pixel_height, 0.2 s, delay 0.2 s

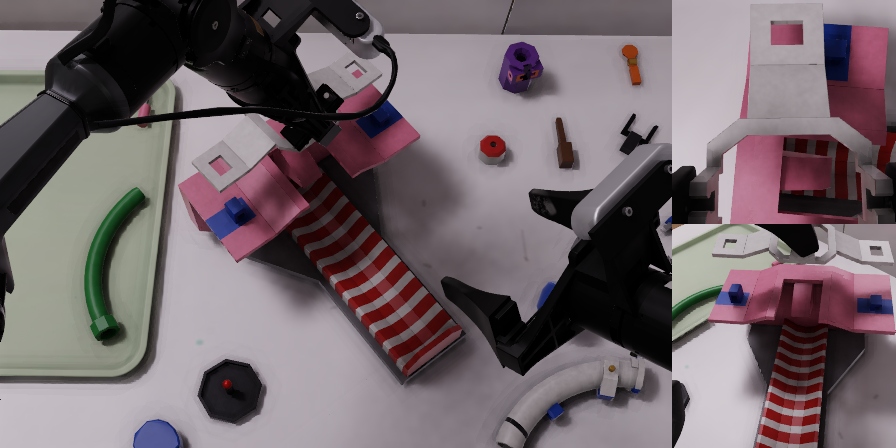R 120 616 272, -65 48 59, 70 5 71, 100. L -47 659 445, 30 90 31, 68 3 -73, 78. Camera 864, -1 90 43, 100 1 0

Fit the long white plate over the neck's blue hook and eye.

R505245250502500500501 L326126175503513515489
